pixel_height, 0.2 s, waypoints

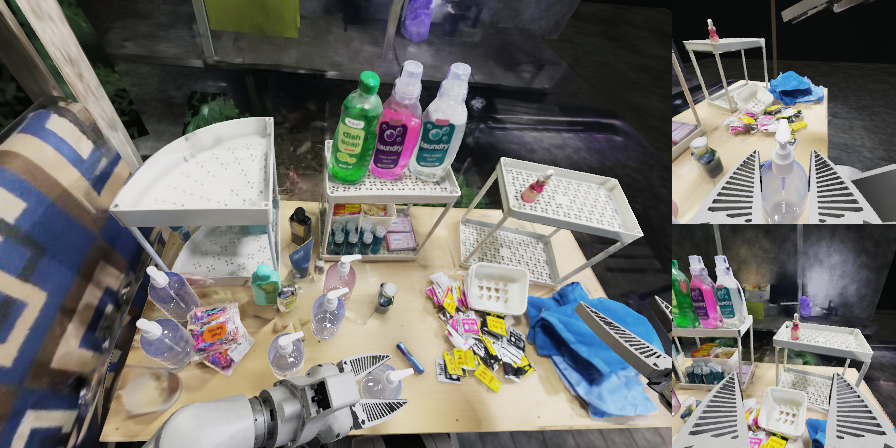R 490 421 165, -8 36 93, 100 -2 9, 119. L 156 593 80, 85 46 26, 29 0 -96, 65. Camera 753, 8 82 57, 100 -10 0

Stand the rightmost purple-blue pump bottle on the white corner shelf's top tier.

L392379160501499500460
